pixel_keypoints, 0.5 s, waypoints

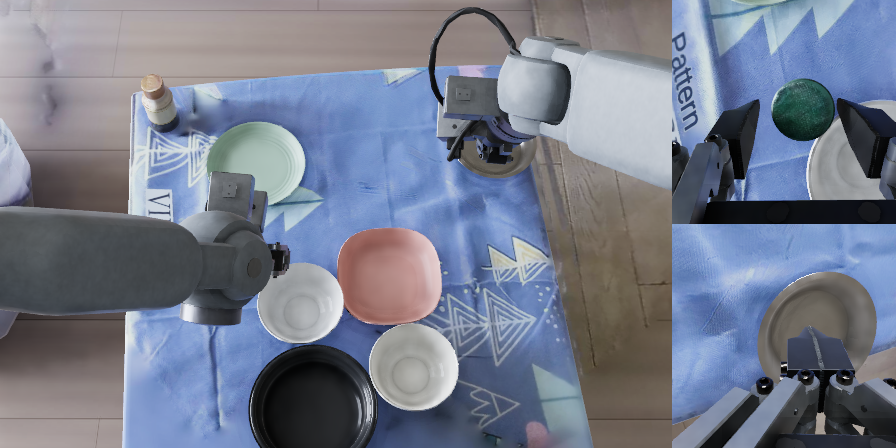R 199 -111 1112, -4 10 99, 8 -99 10, 0. L -104 40 1046, 4 1 100, 100 9 -4, 53. Camera 1035, 0 -43 -90

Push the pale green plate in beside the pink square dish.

R676332513653363513654343511 L403527465448529469388521469
